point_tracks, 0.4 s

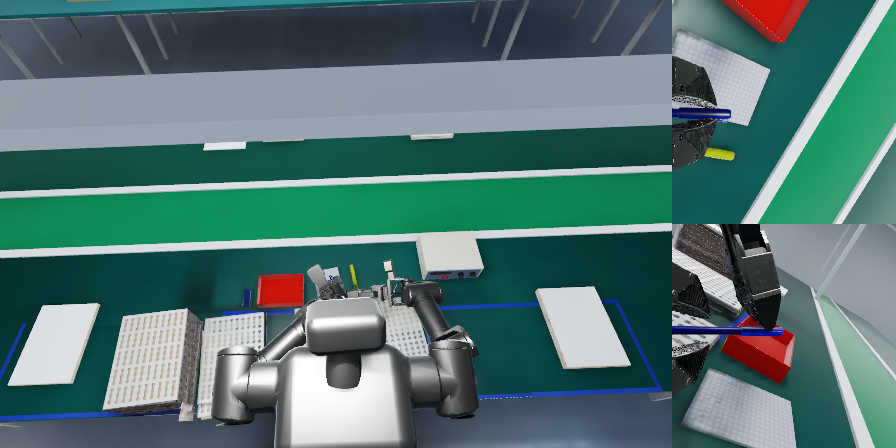R 29 276 1399, -95 9 31, 31 5 95, 23. L -15 224 1403, -2 -15 99, 84 -54 -7, 11. Camera 1427, -2 -56 -83
0: (373.4, 293.3, 1.362)
1: (341.8, 294.8, 1.378)
2: (345.1, 293.3, 1.420)
10: (332.6, 291.0, 1.285)
11: (335.6, 278.7, 1.402)
12: (329.0, 282.8, 1.404)

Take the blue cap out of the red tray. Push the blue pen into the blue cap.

0: (380.6, 293.5, 1.354)
1: (348.6, 295.1, 1.368)
2: (352.0, 293.5, 1.414)
10: (332.2, 290.3, 1.290)
11: (334.1, 279.0, 1.408)
12: (329.8, 281.7, 1.409)
